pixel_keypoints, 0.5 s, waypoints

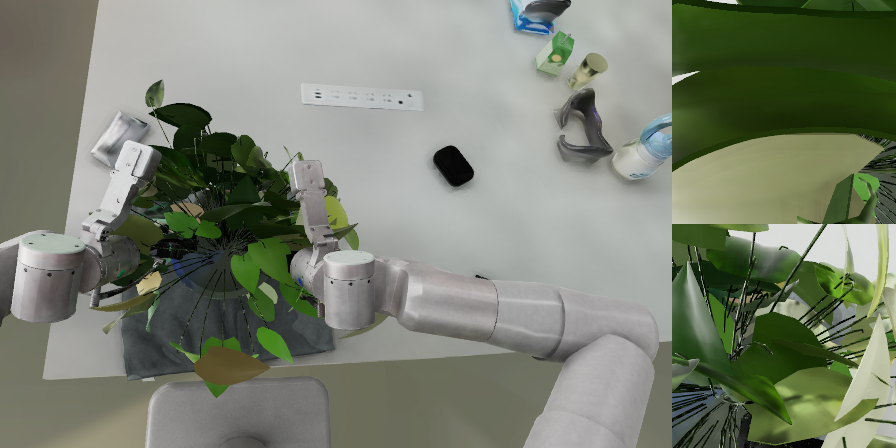R -98 37 760, -45 -17 88, 89 -10 44, 43. L -258 19 736, 19 -16 97, 95 29 -14, 43. Camera 860, 19 -37 -91

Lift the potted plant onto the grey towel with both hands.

R499540429444518435484510441 L255512405333499419293479421
